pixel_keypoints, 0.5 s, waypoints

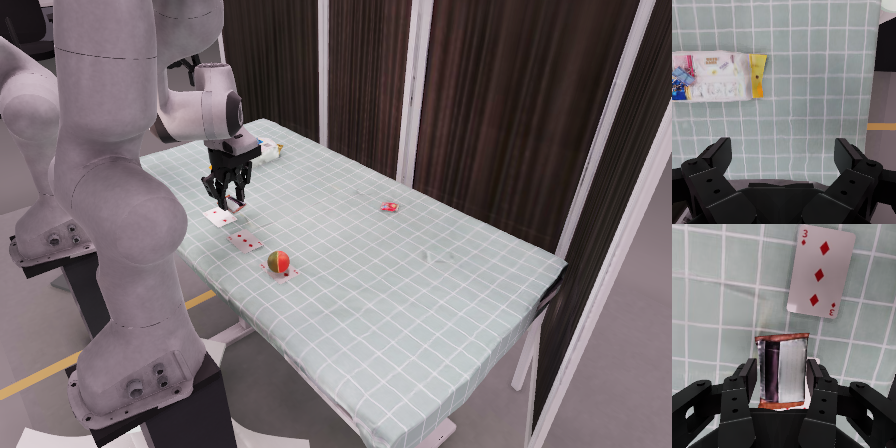R -259 -61 1175, -1 82 57, -65 43 -62, 42. L -430 -371 1283, 0 82 57, -76 37 -54, 85. Camera 679, 0 -83 -56

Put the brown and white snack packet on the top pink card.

R377410529391468520376477535 L334227503325301504358290501
